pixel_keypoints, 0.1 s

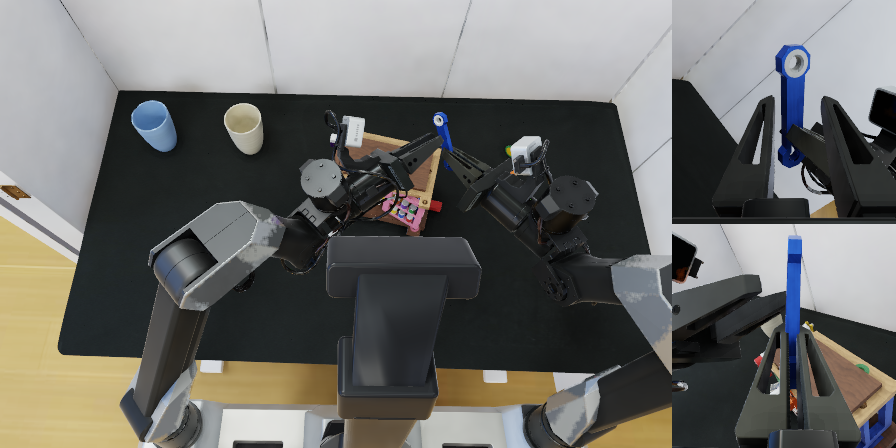R 177 -106 748, -67 -67 31, 71 -45 54, 8. L 142 -124 737, 82 -57 0, 20 27 -94, 31. Camera 968, -1 -39 -92

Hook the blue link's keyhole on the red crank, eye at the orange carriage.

R675474500611401503619393497 L534440502606376500592369506
